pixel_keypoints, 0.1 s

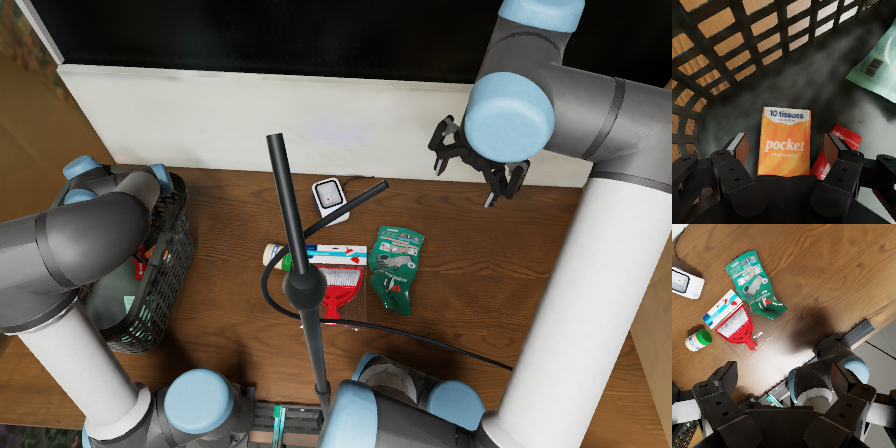R 204 -61 651, -1 55 83, 72 58 -37, 85. L -513 73 1148, 34 72 60, -63 65 -43, 70. Camera 1081, 1 -55 -83

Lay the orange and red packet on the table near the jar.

R651359500 L295499518308562516336528518
